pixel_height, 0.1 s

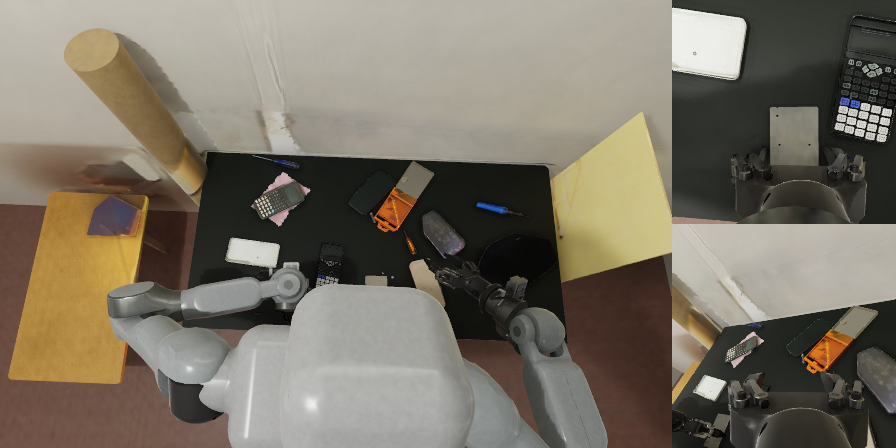R 276 1025 222, -52 57 64, 84 46 27, 77. L -107 1265 147, 0 100 7, 100 0 3, 80. Camera 1274, 1 96 29, 100 -1 0

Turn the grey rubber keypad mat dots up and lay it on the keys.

R436258249500500500501 L299296008500500500499
